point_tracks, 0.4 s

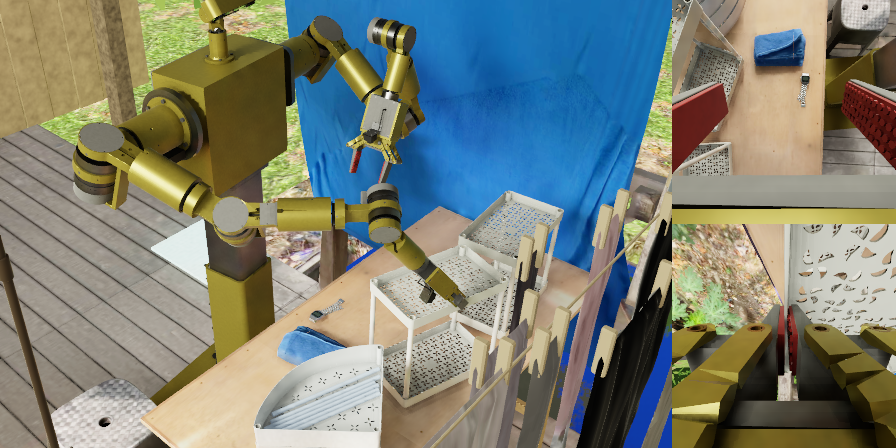R 277 174 1726, 53 46 71, -52 -49 70, 2. L 77 -114 1910, -26 94 23, -78 -35 52, 80. Camera 1401, 0 -83 -56
0: (436.6, 279.7, 1.641)
1: (463.2, 304.6, 1.718)
2: (456.9, 299.0, 1.734)
10: (380.3, 130.8, 1.882)
11: (350.9, 171.4, 1.936)
12: (383.6, 184.2, 1.884)

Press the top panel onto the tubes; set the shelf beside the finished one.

0: (435.9, 287.5, 1.648)
1: (461.9, 311.4, 1.727)
2: (456.2, 306.4, 1.741)
10: (379.7, 131.5, 1.884)
11: (350.1, 171.8, 1.939)
12: (383.5, 185.0, 1.886)
